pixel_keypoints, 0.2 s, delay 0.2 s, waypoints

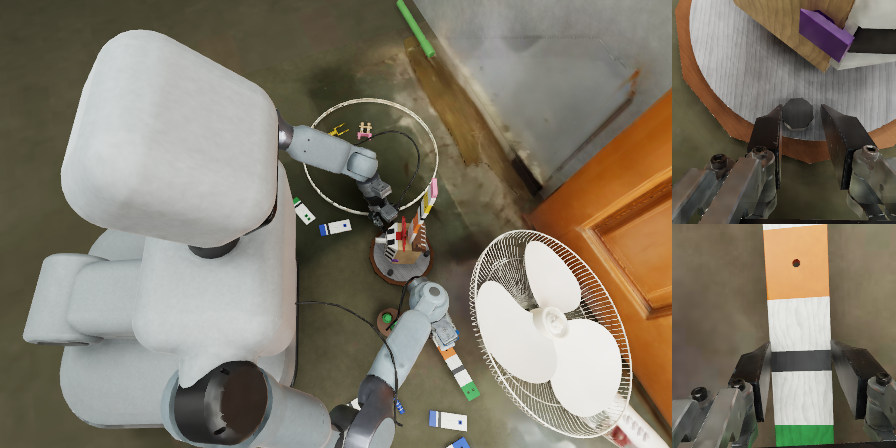R 314 340 1185, 28 50 82, -87 48 0, 40. L 187 28 1338, 37 71 60, -78 58 -21, 25. Camera 1290, 0 -38 -93

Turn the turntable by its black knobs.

R599646500604661500598665500 L538481497544524497552514496
